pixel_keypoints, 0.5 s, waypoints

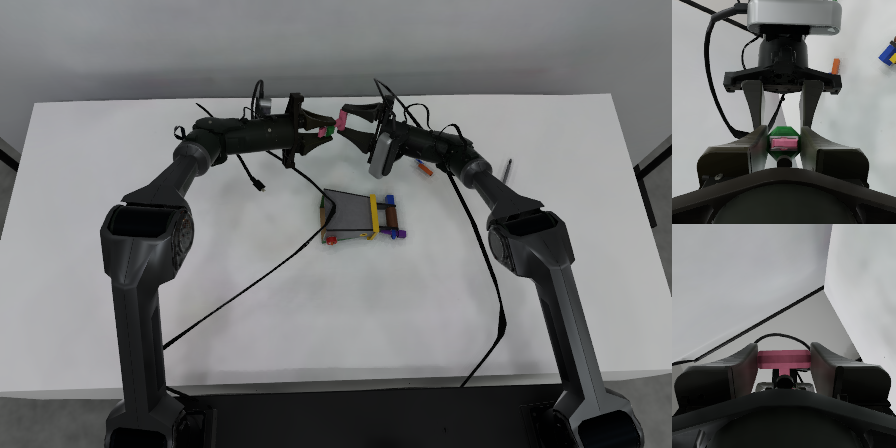R 21 -204 951, -93 -34 15, -17 76 63, 43. L -19 -180 913, 87 -17 46, -17 78 61, 27. Camera 954, -2 -38 -93

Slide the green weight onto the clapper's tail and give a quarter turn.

R570374502514338519512352491 L431374511489366497491353513
